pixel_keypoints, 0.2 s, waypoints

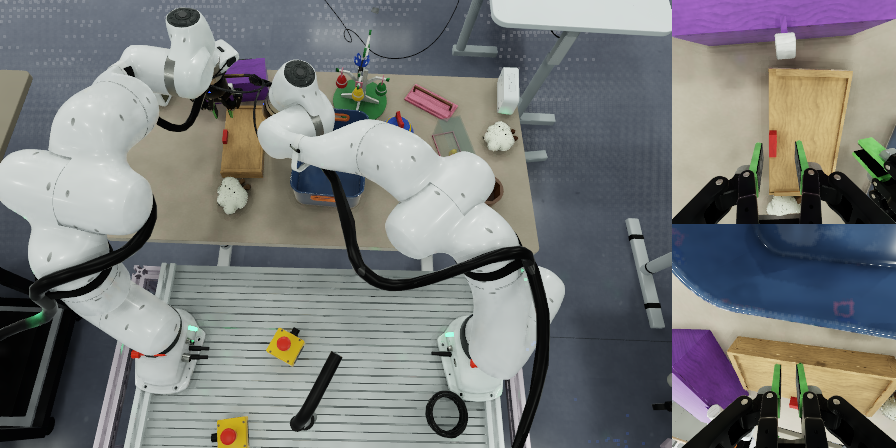R -192 -279 1276, -30 14 94, -5 99 -16, 19. L -315 -312 1246, -2 33 94, 100 -4 3, 38. Camera 1149, 2 -39 -92

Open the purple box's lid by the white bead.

R442330501436342502434366501 L379270498398308500380310500
